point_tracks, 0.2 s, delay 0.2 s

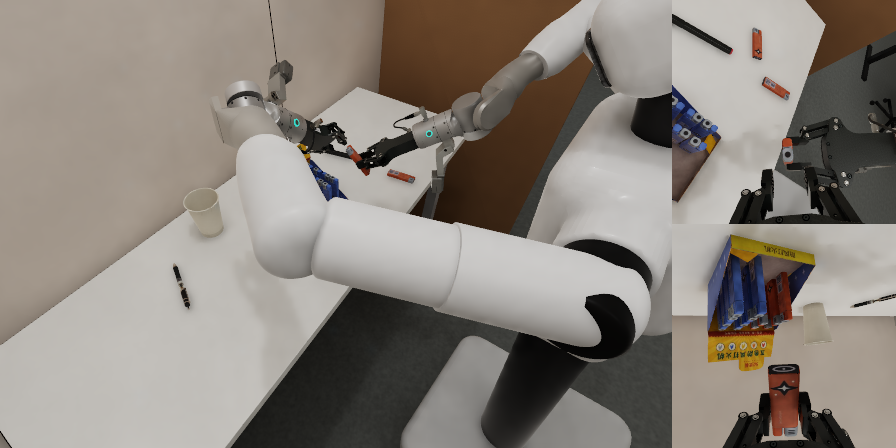R 62 -150 894, -85 27 46, -18 67 -72, 24. L 1 -177 837, 56 3 83, 78 -35 -51, 29. Camera 750, -1 -67 -74
0: (409.5, 141.9, 0.839)
1: (363.3, 155.6, 0.910)
2: (360.9, 165.8, 0.878)
10: (302.0, 131.4, 0.738)
11: (345.0, 139.0, 0.825)
12: (327.7, 149.2, 0.850)

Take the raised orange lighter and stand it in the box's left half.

0: (408.8, 140.5, 0.835)
1: (361.6, 156.7, 0.897)
2: (360.5, 161.3, 0.882)
10: (302.1, 131.6, 0.738)
11: (345.3, 139.1, 0.825)
12: (327.6, 149.6, 0.850)
